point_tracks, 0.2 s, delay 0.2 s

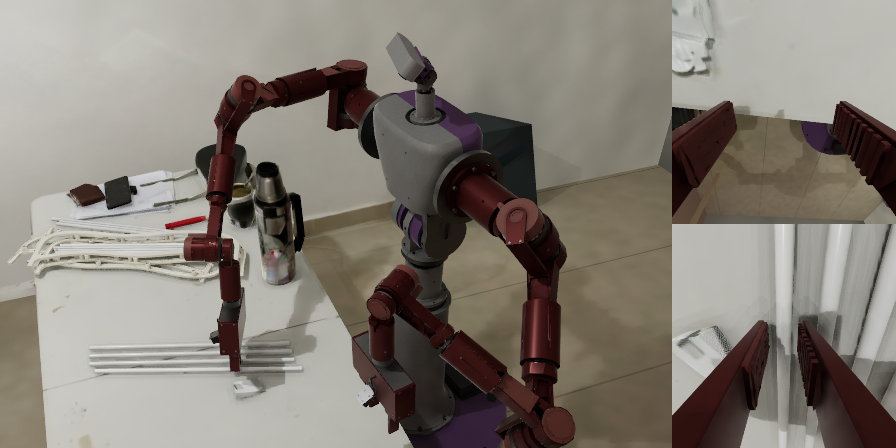R -236 327 1745, 0 91 41, -2 -41 91, 18. L 95 379 1483, 5 79 61, -47 -52 71, 66. Base. Head -20 54. Camera 1279, 0 -83 -56
0: (232.6, 319.0, 1.696)
1: (234.7, 367.8, 1.727)
2: (236.3, 358.3, 1.762)
10: (382.7, 373.5, 1.410)
11: (372.6, 398.9, 1.514)
12: (394.9, 429.0, 1.453)
base: (0.000, 0.000, 0.000)
head: (-0.342, 0.942)

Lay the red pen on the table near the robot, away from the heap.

0: (233.0, 317.0, 1.692)
1: (235.3, 366.0, 1.723)
2: (237.1, 356.1, 1.760)
10: (382.5, 373.5, 1.410)
11: (372.5, 398.9, 1.514)
12: (394.8, 429.0, 1.453)
head: (-0.340, 0.941)
